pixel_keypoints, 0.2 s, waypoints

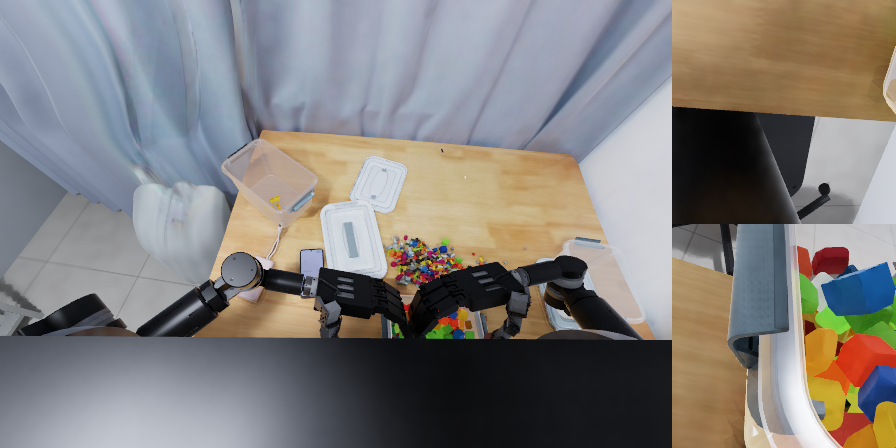R 337 280 733, -38 78 -50, -72 9 69, 114, tips -36 85 167, 56 206 224, 47 233 199, 42 245 162. L 50 288 713, 40 81 -43, -66 -7 -75, 117, tips -32 -93 163, 54 -218 212, 42 -242 185, 34 -255 151. Base. Camera 914, 0 -50 -86

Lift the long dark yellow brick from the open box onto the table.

R639602497663672496607659497t500500500i500500500m500500500r500500500 L501608496503684500535666493t501499500i500500500m500500500 B500500500
